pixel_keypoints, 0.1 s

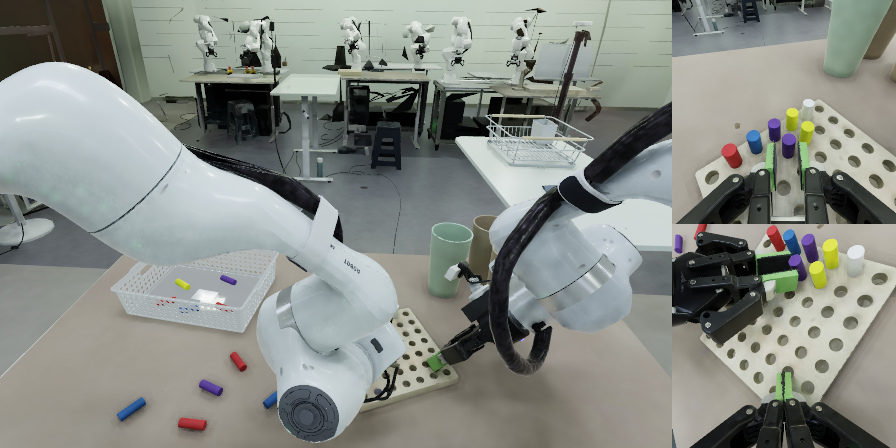R 176 243 676, -66 62 42, 52 -3 85, 0. L 74 201 740, 30 -2 95, 95 12 -30, 24. Camera 565, 1 -88 -48

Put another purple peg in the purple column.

R655654500597708500600702500 L514668452536655465513653460
